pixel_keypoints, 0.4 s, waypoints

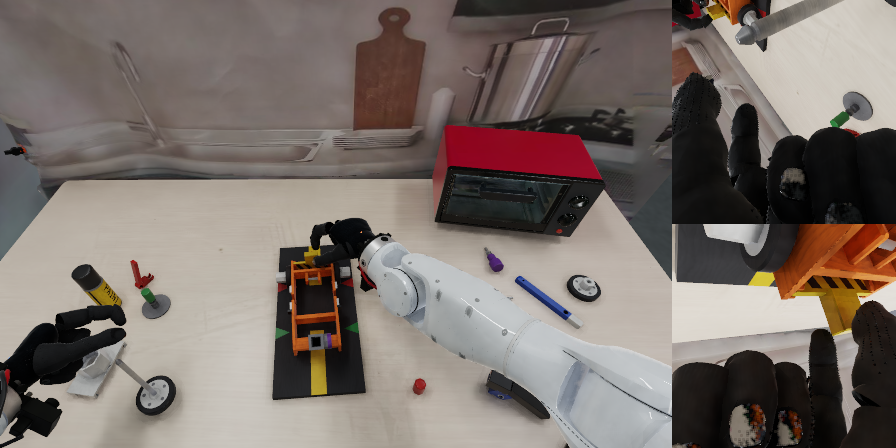R -44 60 759, -84 43 33, 10 72 -68, 20, tips -3 -139 191, 4 -169 186, -4 -127 90, 6 -125 86, 10 -127 69. L -329 154 546, 91 -17 39, -42 -25 87, 19, tips -20 145 188, -18 166 179, -11 134 94, -1 132 79, 10 126 67. Camera 699, -2 -68 -73

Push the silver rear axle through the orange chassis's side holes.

R528506500479530503480556497t501500500i500501500 L156790435259707481263734487
